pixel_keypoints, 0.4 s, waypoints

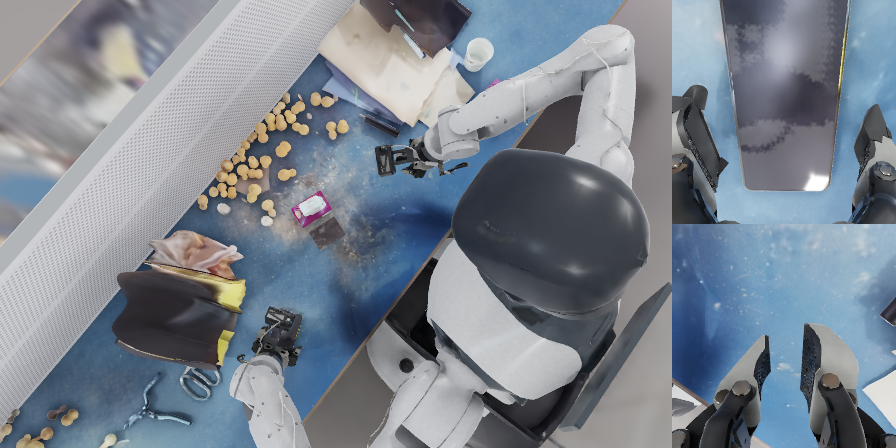R 173 -147 1329, -34 19 92, -13 -98 16, 21. L -141 305 1367, 11 -17 98, 94 33 -4, 89. Camera 1411, 0 -15 -99

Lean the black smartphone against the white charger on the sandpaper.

R592390500570427500567399501 L437706506465685505428665505
